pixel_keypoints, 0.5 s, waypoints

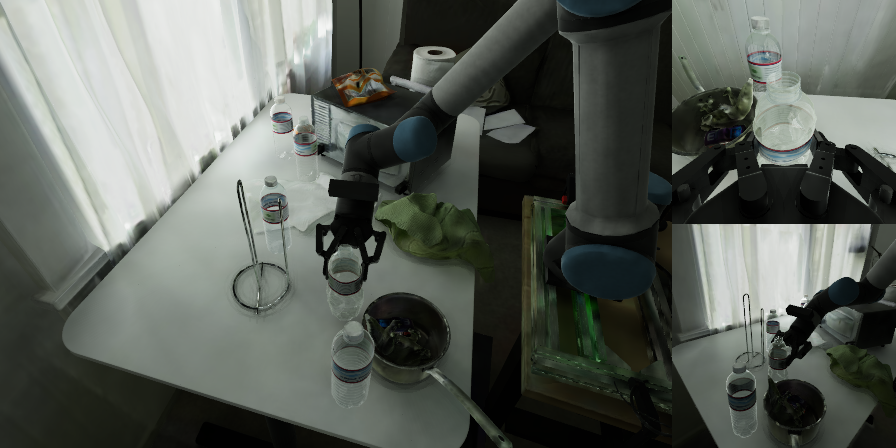R 17 94 740, -15 95 -29, -98 -12 13, 53. Camera 682, 0 -74 -67

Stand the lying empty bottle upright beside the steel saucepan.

R518490507537584503482573509
